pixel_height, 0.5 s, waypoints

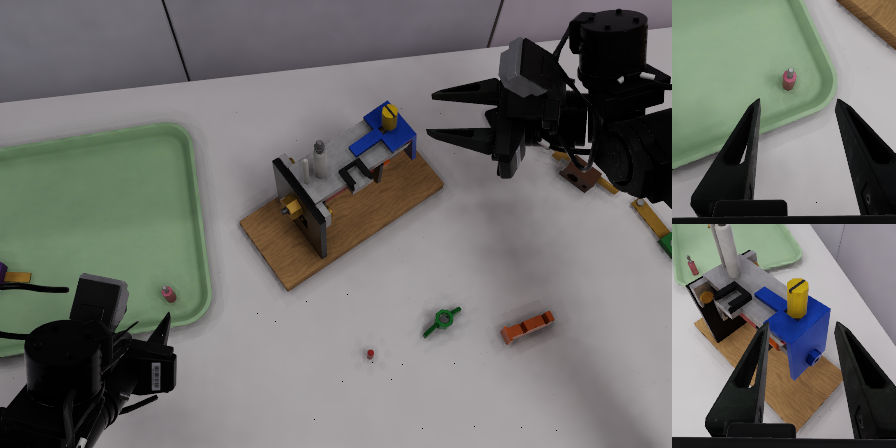R 111 731 401, -95 24 17, 18 0 98, 40. L -204 817 203, 16 63 76, 98 -2 -20, 45. Camera 912, 0 93 36, 100 0 0

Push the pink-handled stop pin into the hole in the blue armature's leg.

R442118180 L151326070489496503501
